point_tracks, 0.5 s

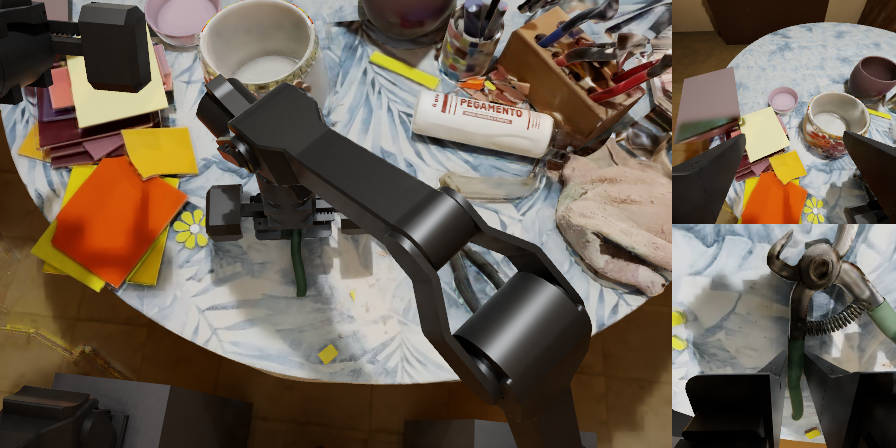R -51 11 686, -1 38 93, 100 -5 3, 12. L -234 -175 483, 7 -50 86, 99 10 -3, 86. Camera 678, 0 -34 -94
0: (288.1, 191.7, 0.575)
1: (282.2, 233.8, 0.685)
2: (307.7, 232.5, 0.686)
10: (-15.7, 57.1, 0.380)
11: (129.1, 29.7, 0.482)
12: (10.6, 19.3, 0.485)

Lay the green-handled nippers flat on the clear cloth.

0: (290.2, 197.6, 0.588)
1: (288.8, 236.9, 0.699)
2: (304.5, 236.1, 0.700)
10: (-15.9, 57.1, 0.379)
11: (129.0, 29.6, 0.481)
12: (10.5, 19.2, 0.484)
